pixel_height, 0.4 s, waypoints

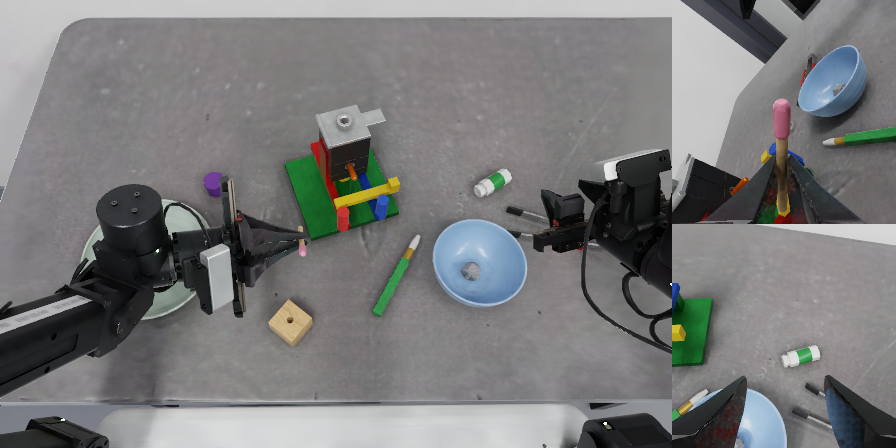R 272 493 297, -21 57 79, 97 0 26, 45. L -46 545 262, 95 19 25, 2 76 -65, 5. Camera 713, 0 89 46, 100 0 0

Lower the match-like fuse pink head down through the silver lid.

R567194220500500500501 L307195201554497512495
